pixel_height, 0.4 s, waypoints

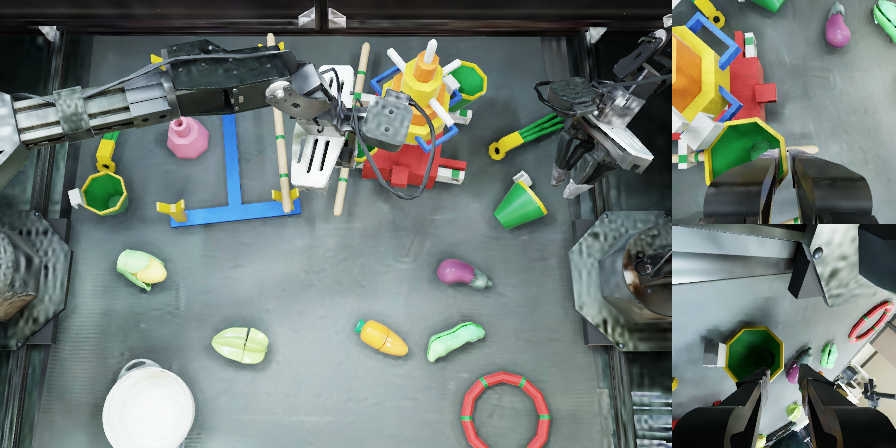R 329 827 277, -42 70 -57, 25 -52 -82, 20. L 21 747 287, 39 92 -6, -23 3 -97, 4. Camera 908, 0 97 26, 100 0 0

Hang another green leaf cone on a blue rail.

R564186081500500500501 L349161151500500503496
